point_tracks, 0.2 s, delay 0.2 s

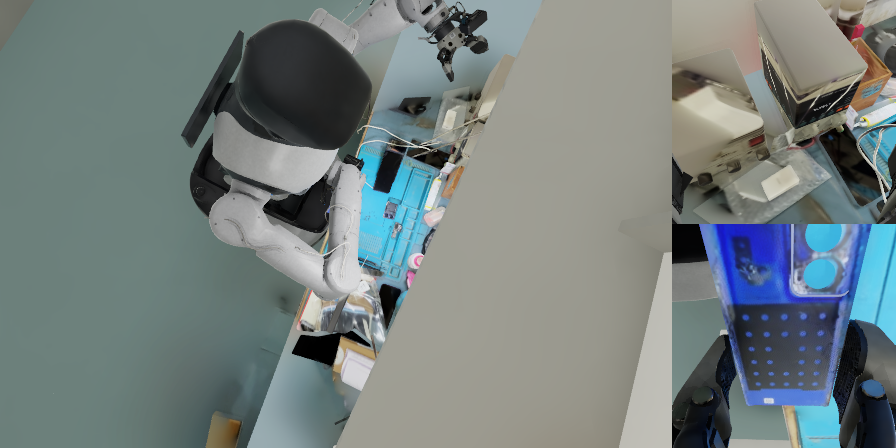R 29 -98 1352, -1 14 99, 91 42 -5, 63. L 389 -453 1088, 65 75 16, -74 66 -11, 121. Camera 1350, 0 -13 -99
0: (345.2, 189.1, 1.233)
1: (333.6, 192.0, 1.354)
2: (354.4, 201.5, 1.350)
10: (445.1, 33.7, 1.069)
11: (452.8, 83.0, 1.081)
12: (486.8, 53.0, 1.096)

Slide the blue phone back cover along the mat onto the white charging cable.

0: (347.7, 185.8, 1.237)
1: (337.2, 189.5, 1.358)
2: (356.2, 198.1, 1.354)
